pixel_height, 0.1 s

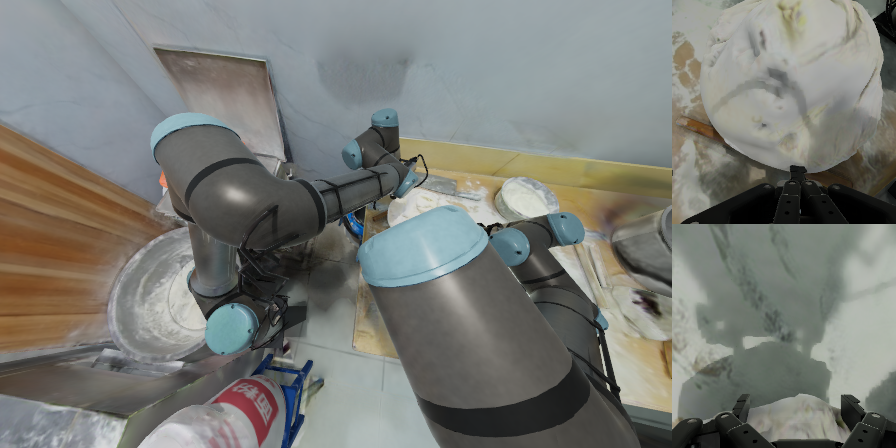R 424 682 204, -26 95 17, -58 -2 -81, 88. L 226 660 403, 29 91 -29, -67 -2 -75, 0. Camera 770, -1 92 39, 100 1 0

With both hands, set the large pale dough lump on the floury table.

R454248082501503501500 L401199109499504498500
